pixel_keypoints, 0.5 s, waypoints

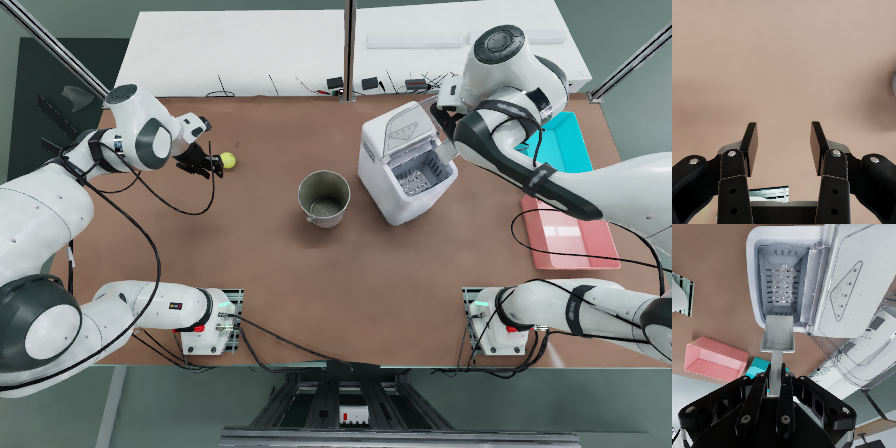R 377 -264 756, 34 6 94, -49 -84 23, 19. L -405 -162 899, 14 32 94, 99 -4 -13, 45. Camera 1066, -1 -32 -95

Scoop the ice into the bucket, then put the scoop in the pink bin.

R613366591618384572614376566 L356397500387426501371428499
